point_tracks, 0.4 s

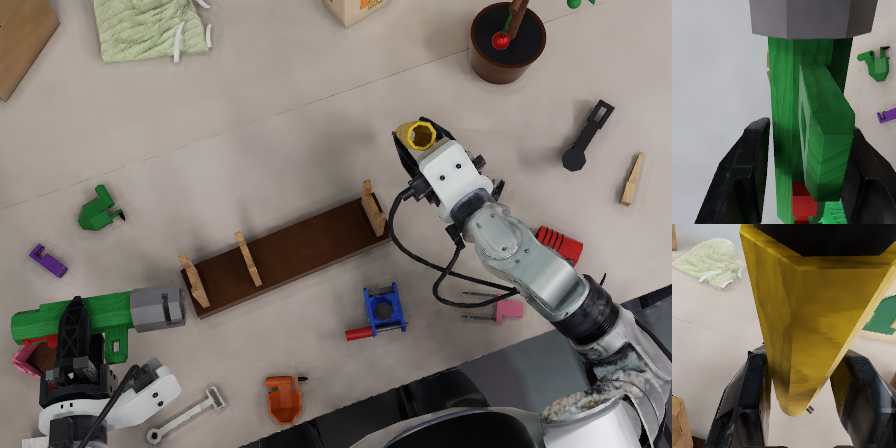R 88 -101 865, -50 -75 42, 81 -59 -8, 30. L -243 91 730, -17 -81 56, 3 56 83, 30. Camera 940, 0 -30 -96
0: (473.7, 213.9, 0.814)
1: (395.4, 148.7, 0.867)
2: (430.7, 122.9, 0.863)
10: (82.4, 438.2, 0.663)
11: (93.0, 329.5, 0.751)
12: (77.2, 305.8, 0.709)

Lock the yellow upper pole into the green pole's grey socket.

0: (479.6, 221.5, 0.817)
1: (404.6, 142.1, 0.836)
2: (418.4, 130.4, 0.830)
10: (82.5, 438.1, 0.663)
11: (88.6, 322.7, 0.738)
12: (82.3, 313.2, 0.722)
